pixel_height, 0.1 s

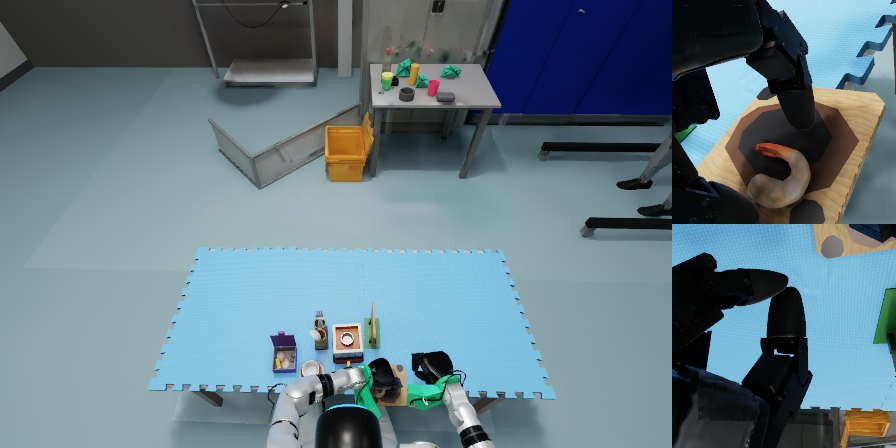R 218 1067 295, -28 95 11, -36 -22 91, 0, tips -1 81 129, -1 89 128, -43 38 56. L 109 1146 262, -1 100 2, -100 -1 -2, 55, tips 8 -54 135, 5 -117 137, -38 -38 67. Camera 1182, -2 77 64, 100 3 0

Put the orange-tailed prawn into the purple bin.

R417371115500500500500t500500500 L379390025500499501490t500498500i501502500
